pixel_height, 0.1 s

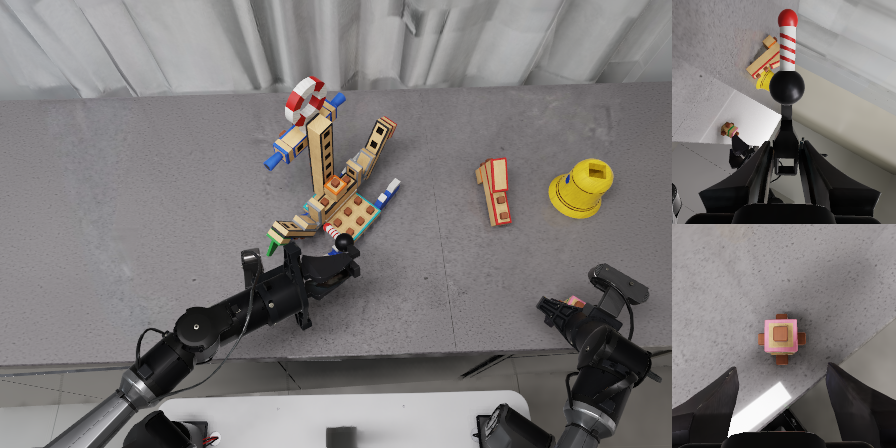R 398 816 190, 27 88 39, 81 1 -58, 71. L -1 677 244, 83 22 51, -5 -88 47, 20. Camera 888, -2 91 42, 100 2 0

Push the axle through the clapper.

R577319073502500498501 L344267211500500500480
